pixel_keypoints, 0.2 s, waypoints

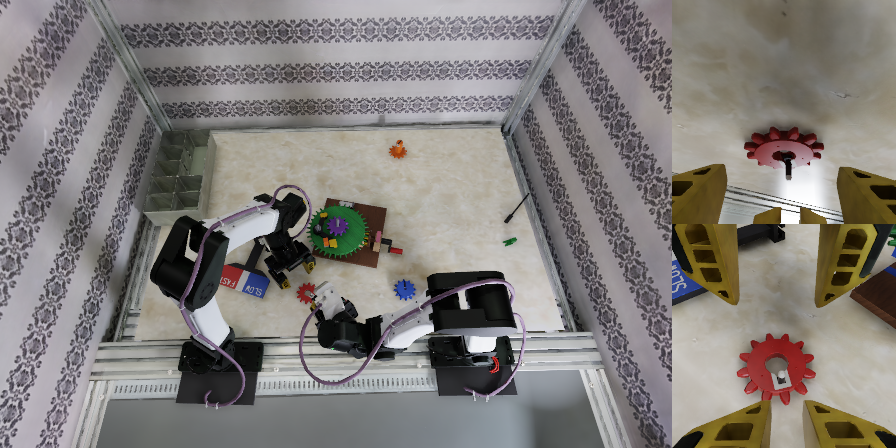R -40 197 942, -53 -36 76, 78 -55 28, 15. L -100 139 972, 25 72 65, 78 -54 30, 55. Camera 957, -1 -50 -87

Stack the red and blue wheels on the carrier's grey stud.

R510656500478622499491608501 L446533500475566501449593499
